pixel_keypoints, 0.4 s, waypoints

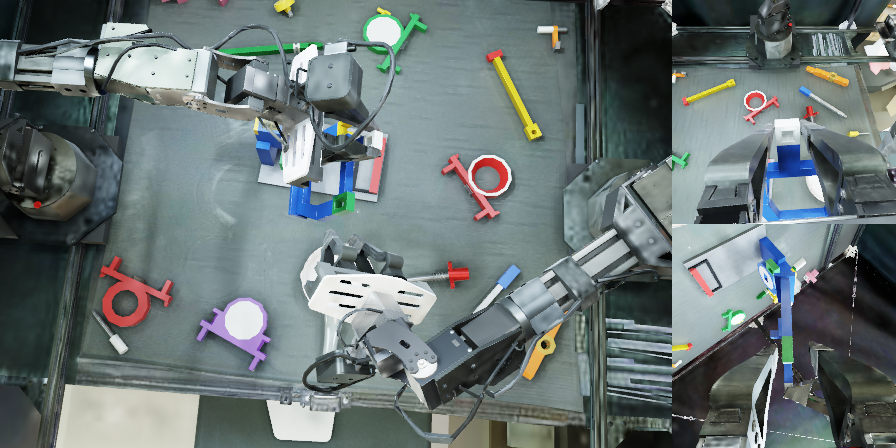R 7 21 737, -37 -55 75, -81 -21 -55, 28. L 42 -97 734, 81 21 54, -6 96 -28, 22. Camera 1031, 0 -23 -97

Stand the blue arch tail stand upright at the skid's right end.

R549624499520532497492521501 L448331495535389498536366489
